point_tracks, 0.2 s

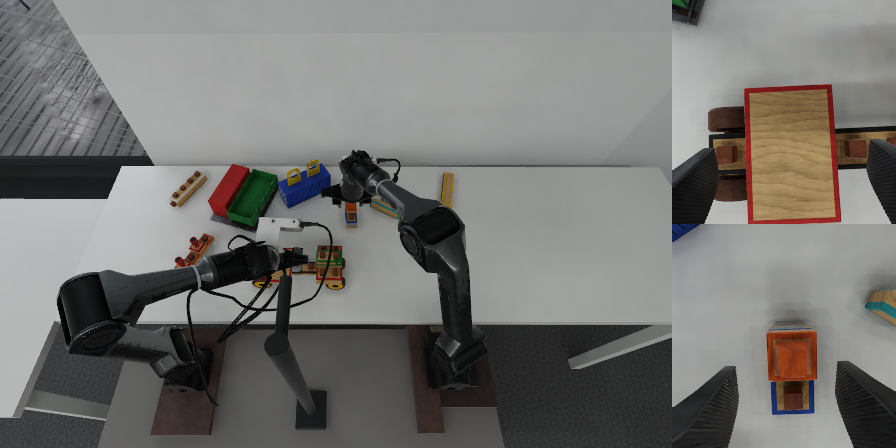R 41 -61 1004, -2 31 95, 100 -3 3, 55. L -144 86 865, 1 9 100, 100 2 -1, 83. Camera 889, 0 -54 -84
0: (353.2, 184.9, 0.890)
1: (337.3, 202.8, 1.003)
2: (363.8, 201.9, 1.005)
10: (266.9, 259.9, 0.745)
11: (297.9, 259.7, 0.864)
12: (256.0, 258.8, 0.865)

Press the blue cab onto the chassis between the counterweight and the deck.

0: (352.7, 190.7, 0.923)
1: (337.9, 207.9, 1.036)
2: (363.7, 207.0, 1.037)
10: (266.9, 259.9, 0.745)
11: (298.0, 259.7, 0.864)
12: (255.9, 258.8, 0.865)
